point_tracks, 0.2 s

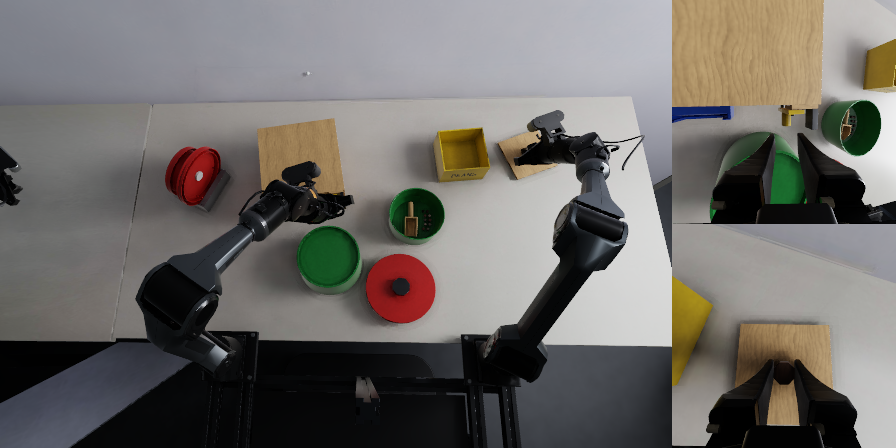R 513 -194 1086, -12 -19 98, 94 -33 5, 22. L -19 -35 951, 32 -2 95, 92 -23 -31, 24. Camera 1031, -5 -30 -95
0: (559.6, 151.1, 0.969)
1: (522.9, 153.0, 1.084)
2: (537.4, 148.0, 1.087)
10: (308.0, 207.9, 0.838)
11: (336.7, 206.7, 0.945)
12: (319.1, 211.2, 0.958)

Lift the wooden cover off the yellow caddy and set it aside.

0: (560.0, 152.8, 0.970)
1: (526.7, 153.5, 1.086)
2: (533.6, 151.2, 1.088)
10: (313.1, 207.9, 0.848)
11: (340.1, 206.7, 0.956)
12: (322.7, 211.3, 0.969)
